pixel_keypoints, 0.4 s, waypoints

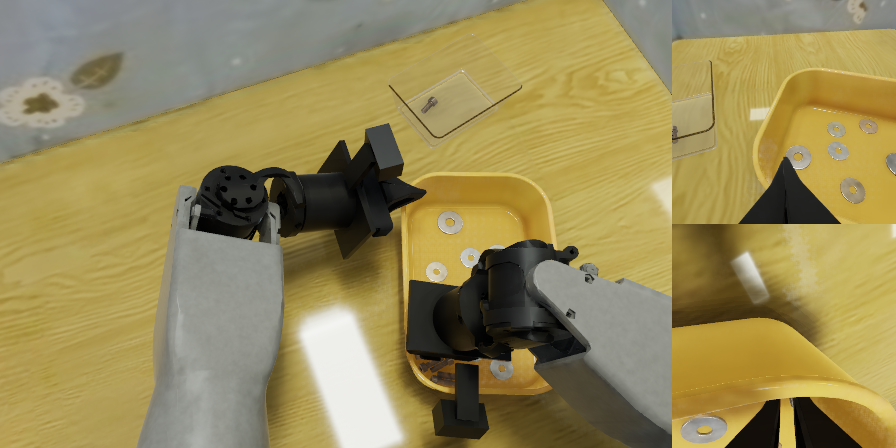R 97 119 652, -23 32 92, -97 -15 -19, 9. L 84 -31 653, 88 -8 47, 28 89 -37, 0. Camera 662, 0 -40 -92

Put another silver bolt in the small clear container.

R638637510599669507582665510 L481478510580480512574456513
